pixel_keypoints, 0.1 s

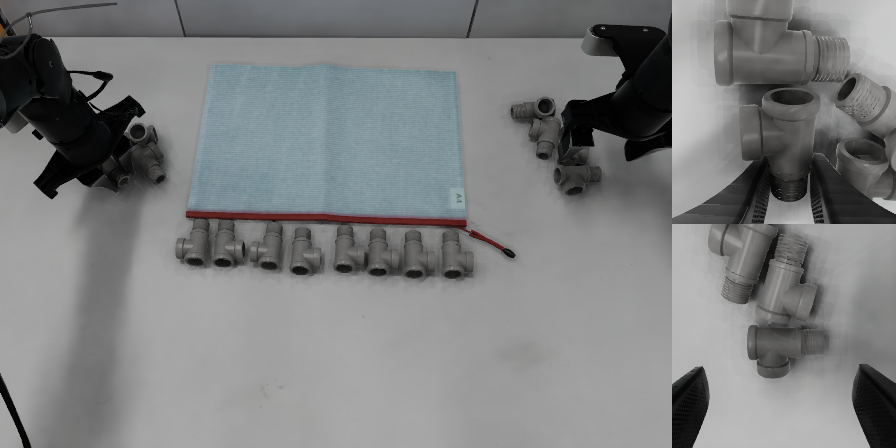R 305 -88 753, -11 39 92, 99 0 12, 75. L -272 -63 801, 11 38 92, 67 -71 21, 21. Camera 703, 0 -46 -89

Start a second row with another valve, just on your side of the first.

R819299500720387500801388500 L223318437280395443266411449
